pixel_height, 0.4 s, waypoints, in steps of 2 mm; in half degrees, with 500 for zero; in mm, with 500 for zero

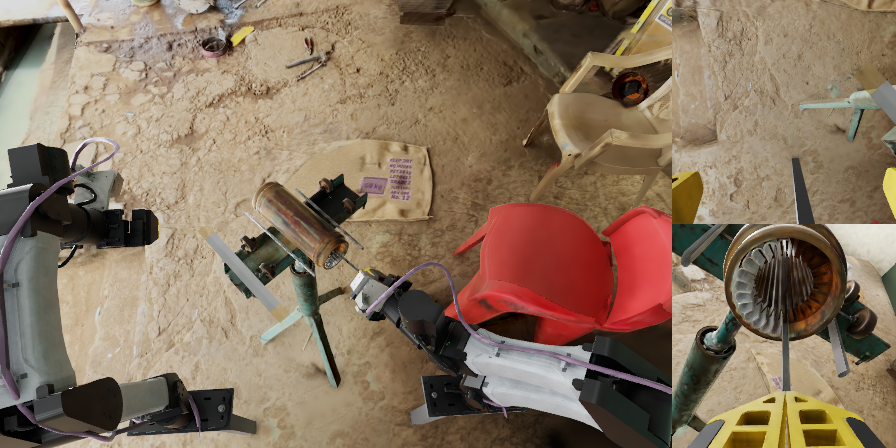R 51 745 322, -59 26 77, 56 -55 62, 0. L -396 591 342, -2 91 42, 100 0 7, 94. Camera 1583, -1 86 52, 100 1 0

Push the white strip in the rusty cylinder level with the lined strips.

R363274420501500501500 L121232496
